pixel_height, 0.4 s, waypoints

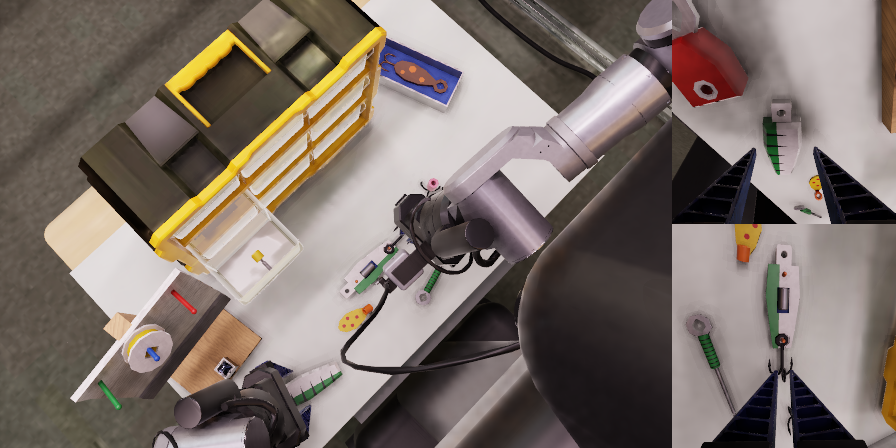R 113 952 168, -28 96 -1, -72 -20 66, 14. L -62 987 -75, 25 96 15, -48 -1 88, 59. Camera 1016, 0 98 19, 100 0 0

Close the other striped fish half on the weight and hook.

R407236064500500500501 L301390014500500500501
